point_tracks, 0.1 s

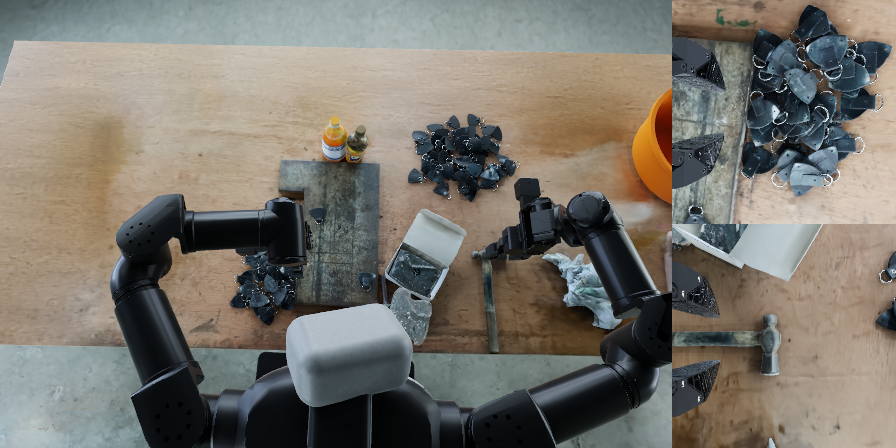R 426 86 1185, -1 34 94, 100 3 0, 43. L -97 104 1230, 0 33 94, -6 -94 33, 42. Camera 1271, 1 -34 -94
0: (519.5, 243.3, 1.072)
1: (489.2, 257.1, 1.185)
2: (513.7, 257.8, 1.185)
10: (295.6, 250.4, 1.117)
11: (299.2, 251.8, 1.240)
12: (299.9, 274.4, 1.219)

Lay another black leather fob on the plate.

0: (519.6, 243.3, 1.072)
1: (489.1, 257.1, 1.185)
2: (513.9, 257.8, 1.185)
10: (267.7, 246.5, 1.121)
11: (273.7, 249.4, 1.244)
12: (274.7, 269.3, 1.225)
